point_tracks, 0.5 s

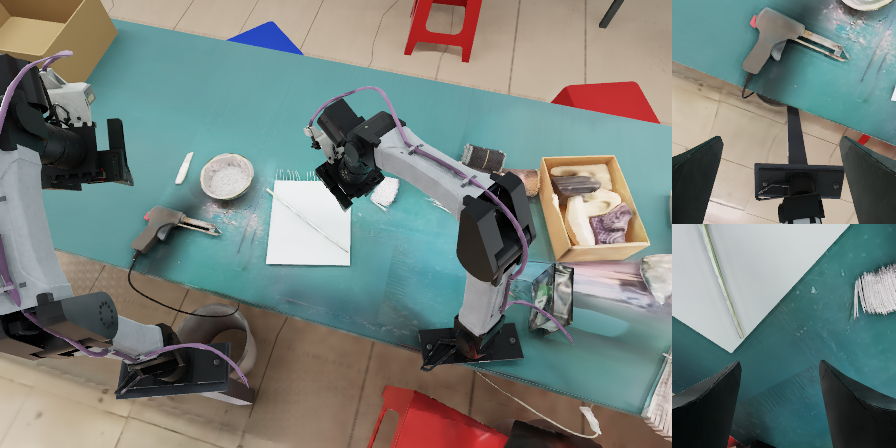R 38 -56 887, -19 24 95, 76 -58 29, 59. L -407 -77 706, -4 0 100, 99 -10 4, 87. Camera 902, -1 -46 -89
0: (367.5, 179.7, 0.773)
1: (339.6, 208.4, 0.876)
2: (366.4, 188.3, 0.899)
10: (58.3, 171.5, 0.586)
11: (133.7, 177.3, 0.708)
12: (71.3, 182.9, 0.704)

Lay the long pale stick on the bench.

0: (315.9, 189.0, 0.835)
1: (296.5, 217.6, 0.935)
2: (317.7, 196.7, 0.960)
